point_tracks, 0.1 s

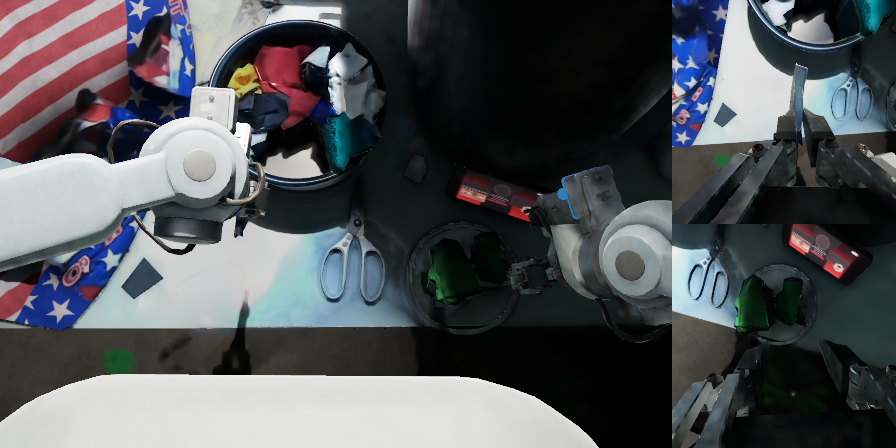R 237 58 1022, -15 11 98, 94 -28 18, 49. L -117 -21 1011, 2 8 100, 100 6 -2, 8. Camera 1174, 0 -29 -96
0: (571.5, 265.1, 0.904)
1: (503.9, 279.7, 1.016)
2: (555.0, 263.5, 1.028)
10: (224.8, 194.8, 0.891)
11: (251.2, 207.0, 1.011)
12: (228.1, 205.5, 1.011)

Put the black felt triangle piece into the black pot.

0: (571.6, 265.1, 0.904)
1: (503.7, 279.8, 1.016)
2: (555.3, 263.4, 1.028)
10: (236.1, 171.7, 0.899)
11: (257.5, 186.5, 1.018)
12: (241.2, 185.5, 1.019)
